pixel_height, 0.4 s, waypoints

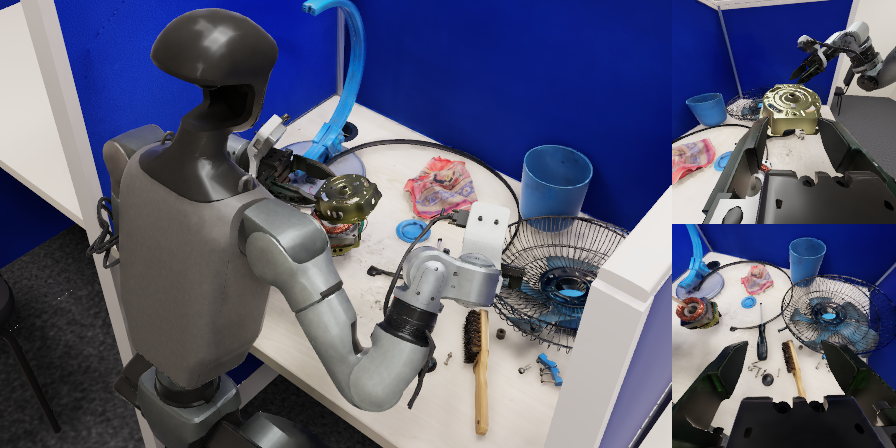R 193 804 795, 21 61 77, 95 6 -31, 82. L -24 796 951, 87 1 -49, -49 3 -87, 55. Camera 992, 0 67 74, 100 0 0

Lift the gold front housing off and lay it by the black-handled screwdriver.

R479267188 L328223169495505499458
